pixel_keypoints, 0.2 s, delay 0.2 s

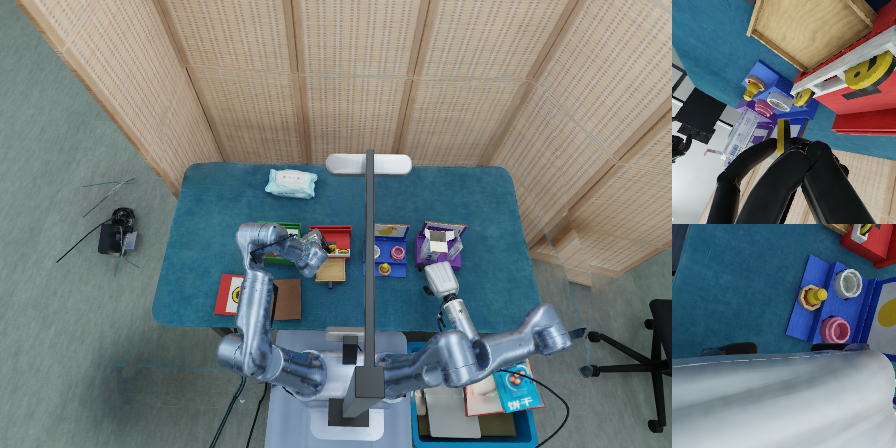R 281 177 1258, -44 19 88, -24 -97 9, 46, tips -10 93 121, -25 129 143, -25 80 84, -39 82 69, -57 80 62. L -22 87 1362, 81 17 56, -40 -54 74, 9, tips 23 96 107, 54 105 135, 46 80 85, 53 84 62, 67 80 48. Camera 1366, 0 -47 -88

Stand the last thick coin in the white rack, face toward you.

R614580499591600499585566500t500500499i500499500 L465523508493533506494539514t500500500i500500500
